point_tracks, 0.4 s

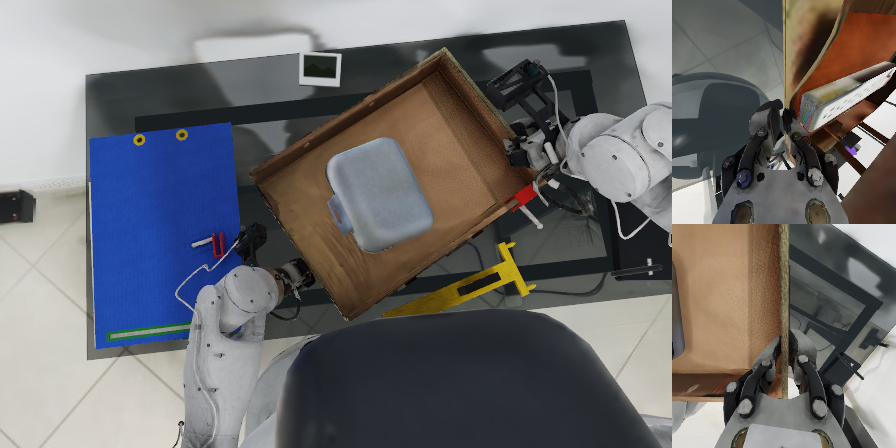R 270 -126 803, -27 -20 94, 82 -56 12, 9. L -53 90 1042, 44 -14 89, 69 -58 -43, 0. Camera 1056, 0 -20 -98
0: (564.8, 146.7, 0.690)
1: (504.3, 147.4, 0.801)
2: (519.1, 137.2, 0.805)
10: (276.8, 283.5, 0.935)
11: (312.7, 266.5, 1.038)
12: (306.0, 271.9, 1.046)

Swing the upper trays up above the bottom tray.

0: (564.0, 148.1, 0.684)
1: (506.1, 146.4, 0.796)
2: (516.5, 139.6, 0.798)
10: (257.8, 294.8, 0.908)
11: (296.7, 276.1, 1.010)
12: (290.0, 281.6, 1.019)
